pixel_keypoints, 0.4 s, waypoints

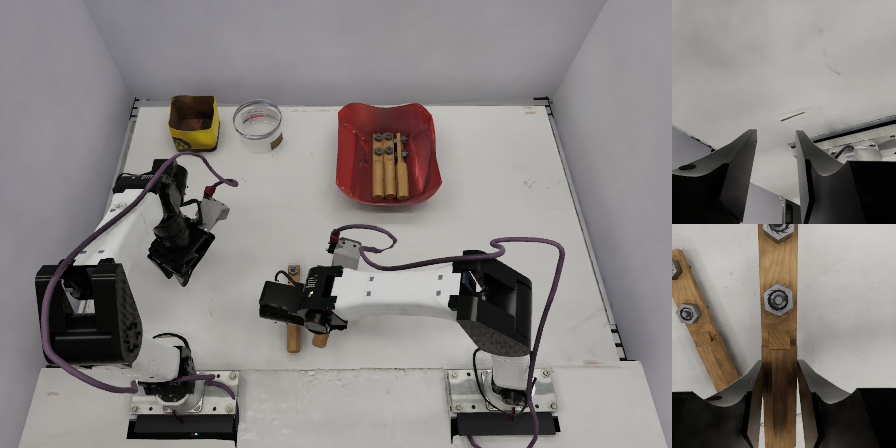R -13 169 932, 12 -6 99, 96 26 -10, 27. L -316 100 946, -1 50 87, 86 44 -25, 35. Camera 978, 0 -49 -87

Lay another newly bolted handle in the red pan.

R498574455501556459511559462 L324534500355585499332564501
